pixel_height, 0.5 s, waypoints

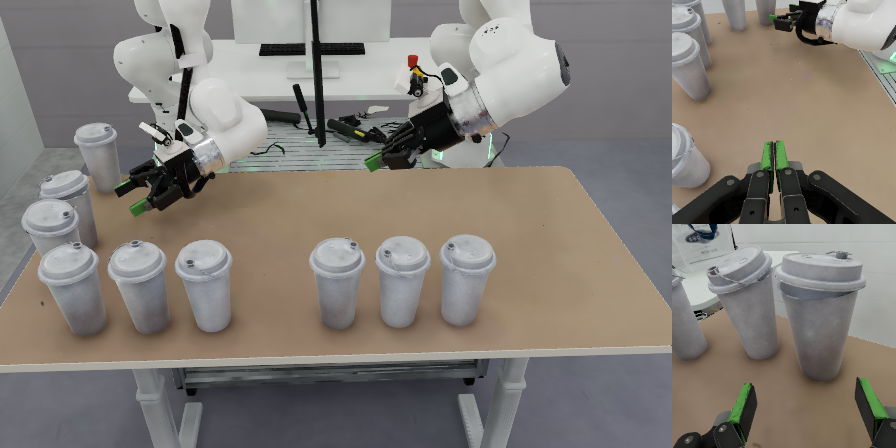R -436 650 980, -78 25 -57, -59 0 81, 81. L 64 505 885, -81 57 11, 14 0 99, 0. Camera 729, 0 58 81, 100 0 0

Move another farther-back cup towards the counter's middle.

R118198080500501499501 L373163224500500500501
